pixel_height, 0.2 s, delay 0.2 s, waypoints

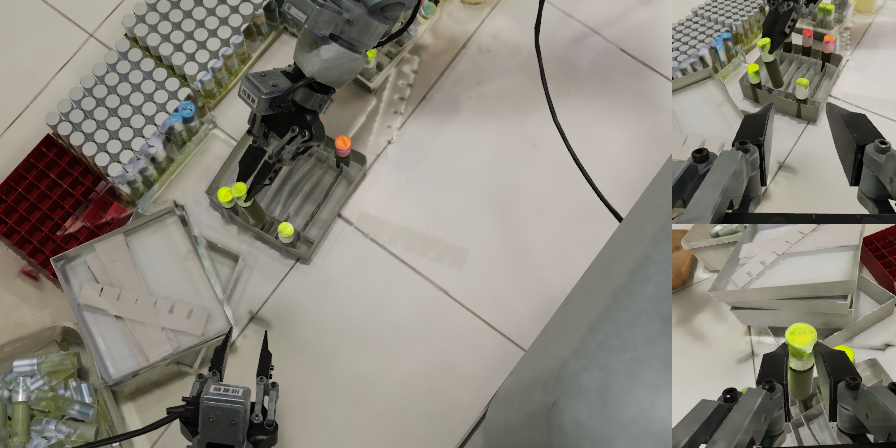R -103 987 309, -52 54 -66, -65 25 72, 17. L -90 917 129, 10 46 88, 99 0 -11, 34. Camera 1108, 0 96 26, 100 0 0

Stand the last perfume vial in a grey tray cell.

R249194110500499500483 L248339190500500500499
